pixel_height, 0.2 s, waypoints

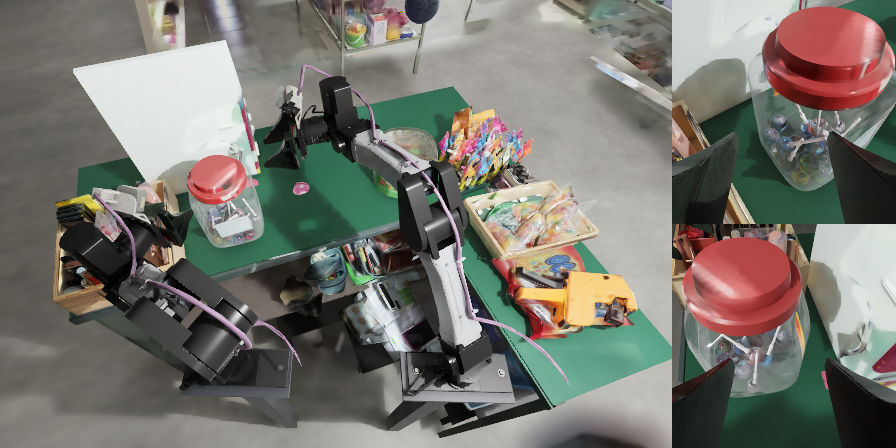R -159 612 601, -99 12 -11, -11 -4 99, 68. L -352 638 457, 30 5 95, 95 -1 -30, 67. Camera 834, -1 84 55, 100 1 0

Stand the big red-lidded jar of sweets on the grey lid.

R266161194495496497499 L177212191500503499501
